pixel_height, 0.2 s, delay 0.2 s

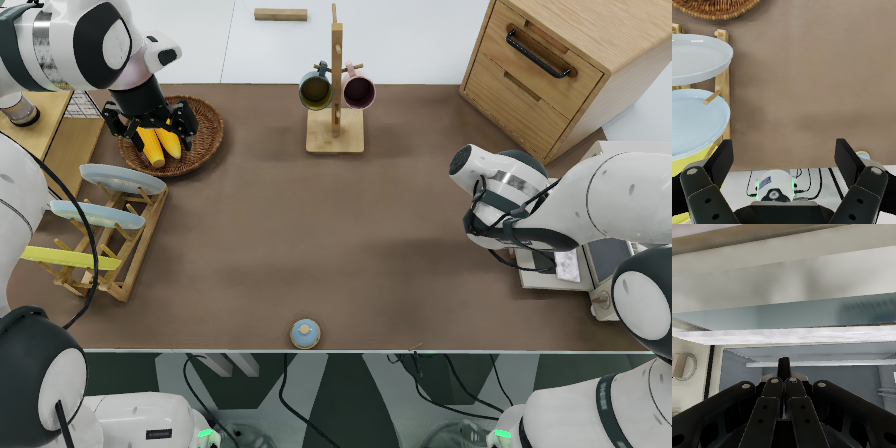R 532 876 466, 81 56 -18, 22 0 98, 0. L -314 646 517, 4 100 -8, 100 -4 -1, 88. Camera 949, 1 88 48, 100 -1 0

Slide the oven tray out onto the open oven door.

R567232078500498503501
